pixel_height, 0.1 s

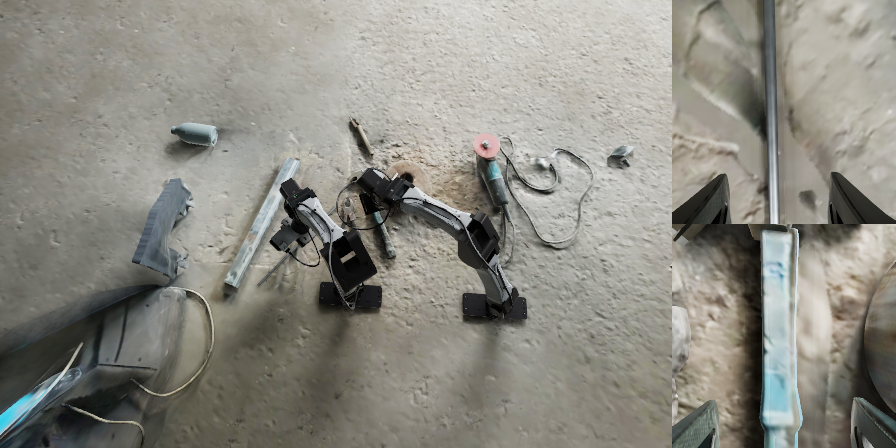R 127 1215 449, -11 95 31, 94 -1 35, 63. L -128 1210 314, -25 94 -23, -73 -3 68, 48. Camera 1277, 0 96 29, 100 0 0

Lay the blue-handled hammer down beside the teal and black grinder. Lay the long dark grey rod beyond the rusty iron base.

R374201059500500500499 L297242065496499498499
